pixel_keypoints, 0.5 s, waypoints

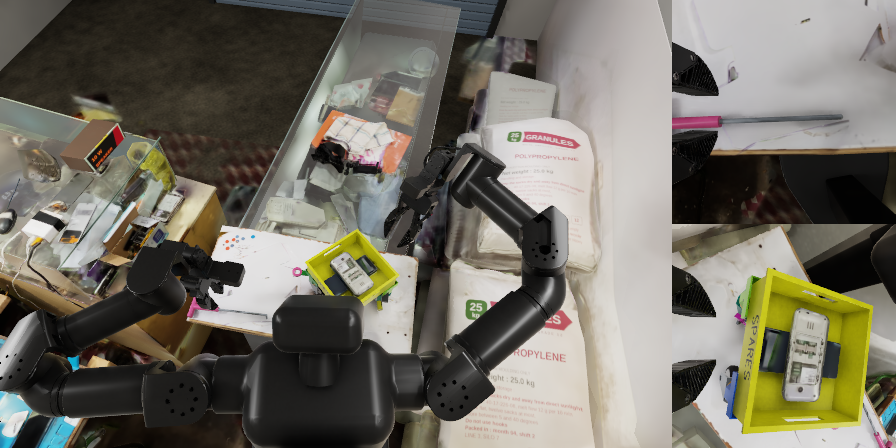R 161 40 1087, -42 79 45, -72 -59 36, 38. L -325 198 1070, 6 55 83, -20 82 -53, 32. Camera 1091, 3 -55 -84

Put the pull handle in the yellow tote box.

R581469500566530501552513498 L357588517370628517375606513
